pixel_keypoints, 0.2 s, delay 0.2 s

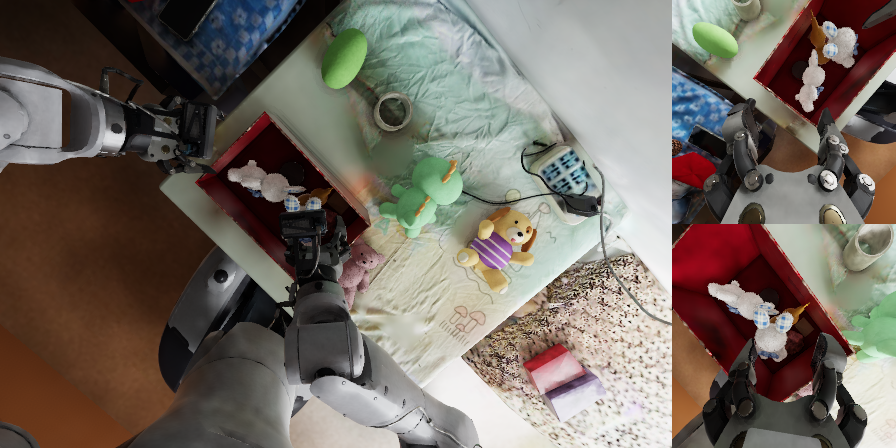R -36 3 674, -8 -71 70, 99 -10 2, 78. L -200 -132 595, 59 -6 80, -15 97 18, 78. Camera 810, 1 18 -98

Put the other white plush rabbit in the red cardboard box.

R527619409494529427554531427 L302363500375426501381331499
